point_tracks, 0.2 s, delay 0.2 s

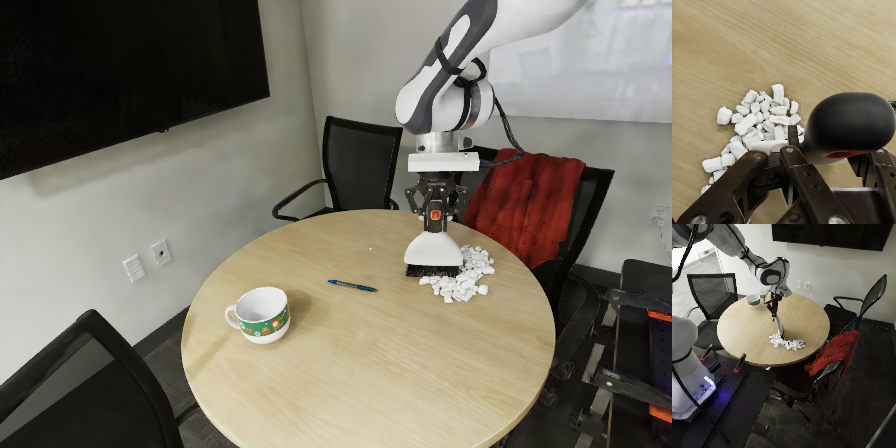R 229 5 855, 6 95 31, -97 -1 23, 39. Camera 640, -10 -87 -49
0: (436.3, 174.6, 0.818)
1: (448.5, 226.2, 0.848)
2: (422.0, 225.9, 0.861)

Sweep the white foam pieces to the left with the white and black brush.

0: (441.2, 186.5, 0.750)
1: (444.3, 241.8, 0.786)
2: (434.4, 241.6, 0.790)
